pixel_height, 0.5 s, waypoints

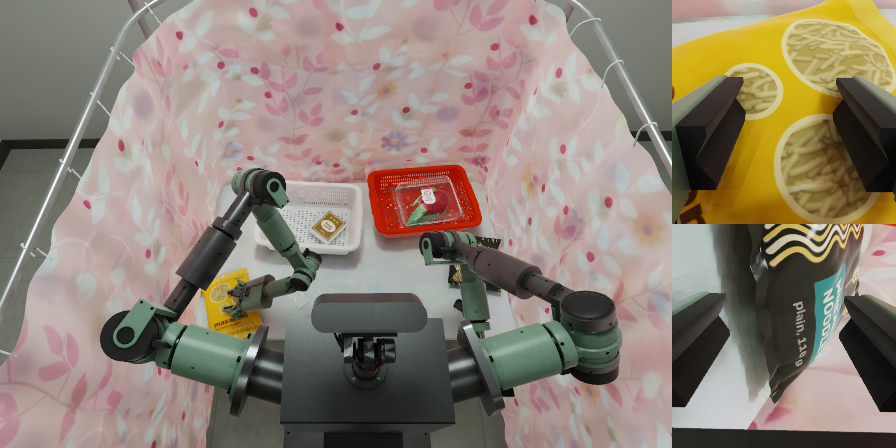R 406 1249 474, 30 51 81, 18 -86 48, 54. L -369 1254 445, -75 66 8, 9 -1 100, 44. Camera 1303, -2 87 50, 100 3 0

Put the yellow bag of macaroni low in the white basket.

R474290054499501501502 L224317048499538500501
